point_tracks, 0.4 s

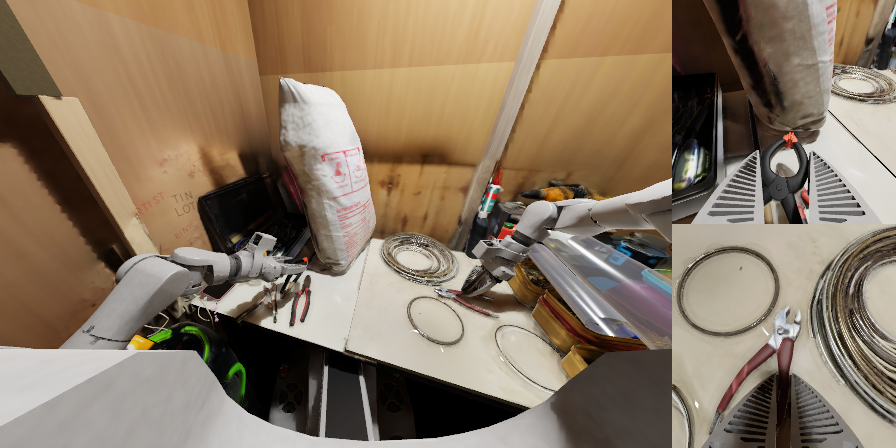R 485 248 693, -34 81 48, 3 -49 87, 15. L -143 145 679, 49 15 86, 81 29 -51, 59. Base. Camera 588, 0 -87 -50
0: (491.3, 268.5, 0.636)
1: (470.2, 295.1, 0.678)
2: (464.8, 287.5, 0.708)
10: (270.3, 265.3, 0.576)
11: (304.3, 268.7, 0.659)
12: (289.1, 259.9, 0.700)
base: (0.000, 0.000, 0.000)

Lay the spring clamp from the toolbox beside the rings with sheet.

0: (490.8, 268.2, 0.637)
1: (468.5, 293.1, 0.686)
2: (465.4, 288.7, 0.703)
10: (270.2, 265.3, 0.577)
11: (300.2, 266.3, 0.670)
12: (292.7, 262.0, 0.690)
base: (0.000, 0.000, -0.001)
